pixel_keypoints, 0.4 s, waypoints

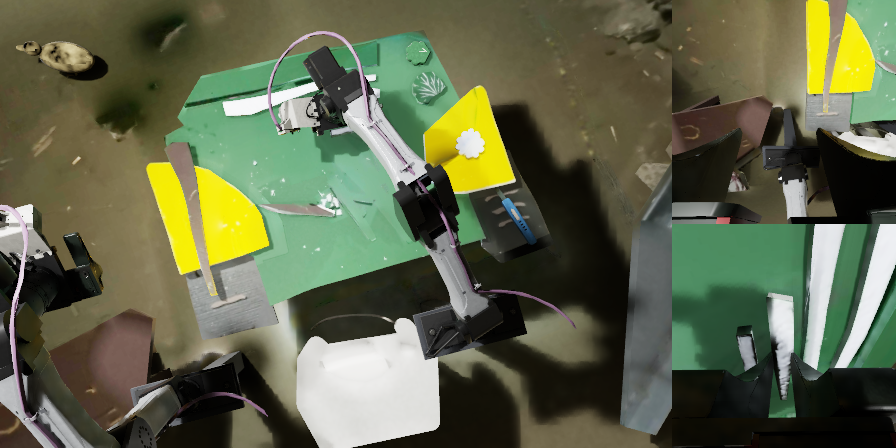R 13 -239 1221, -20 2 98, -24 -97 -3, 19. L -429 82 891, -11 -38 92, 97 -25 1, 86. Camera 1210, -1 -9 -100

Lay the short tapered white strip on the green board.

R519321500509356501503322500 L208635500268563500203590500
